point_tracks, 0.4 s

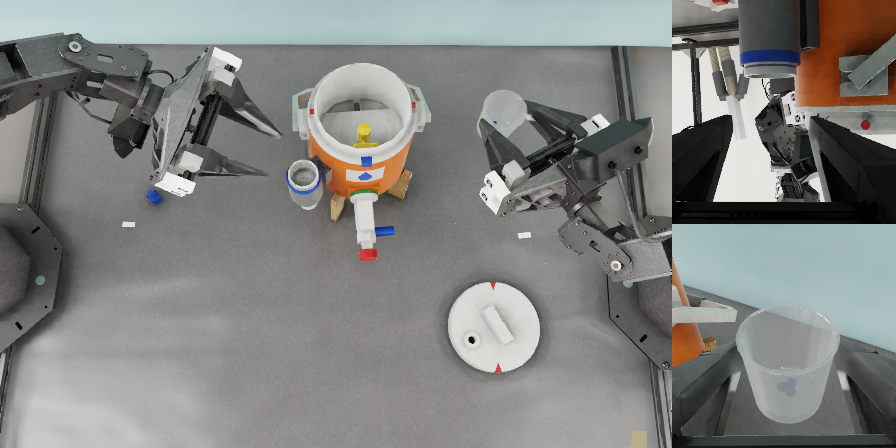R 195 -123 687, -49 -77 41, 87 -46 17, 47. L -79 -78 651, 83 36 42, 30 -93 21, 41. Camera 810, 0 -28 -96
0: (573.3, 195.5, 0.638)
1: (481.3, 129.4, 0.681)
2: (529.3, 104.4, 0.693)
10: (157.8, 103.3, 0.601)
11: (272.1, 127.5, 0.658)
12: (254.0, 178.2, 0.645)

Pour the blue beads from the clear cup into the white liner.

0: (546.0, 195.8, 0.570)
1: (443.5, 126.0, 0.614)
2: (493.4, 98.8, 0.627)
10: (157.8, 103.3, 0.601)
11: (272.1, 127.7, 0.658)
12: (254.1, 178.0, 0.645)
